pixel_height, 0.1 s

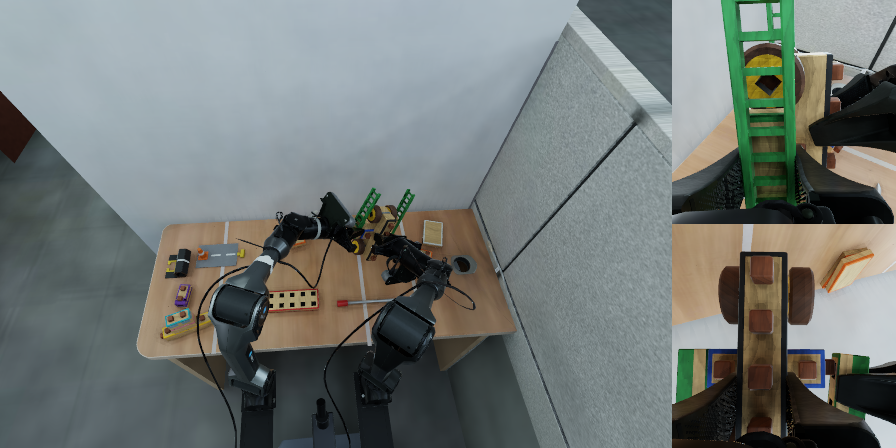R 136 862 533, -49 45 75, -86 -41 -32, 31. L 62 834 549, 77 53 36, 48 -10 -87, 31. Camera 1026, 0 83 56, 100 0 0

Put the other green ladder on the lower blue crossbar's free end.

R382238165500499500469 L355229185499501497469
